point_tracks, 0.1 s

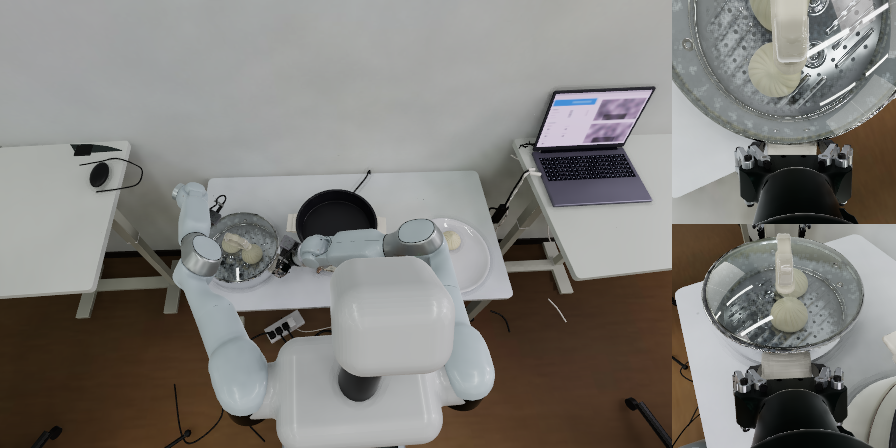R -216 150 1448, -51 23 83, 39 -80 46, 76. L -510 45 1513, -18 43 88, -39 79 -47, 76. Camera 1375, 0 -50 -87
0: (291.2, 259.2, 1.348)
1: (271.8, 275.5, 1.426)
2: (283.6, 253.6, 1.470)
10: (200.6, 222.0, 1.407)
11: (197.6, 245.8, 1.490)
12: (211.1, 225.7, 1.535)

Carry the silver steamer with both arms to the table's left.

0: (291.1, 259.3, 1.349)
1: (274.3, 270.7, 1.435)
2: (281.1, 258.2, 1.461)
10: (200.6, 221.9, 1.407)
11: (200.5, 241.3, 1.500)
12: (208.2, 229.9, 1.526)
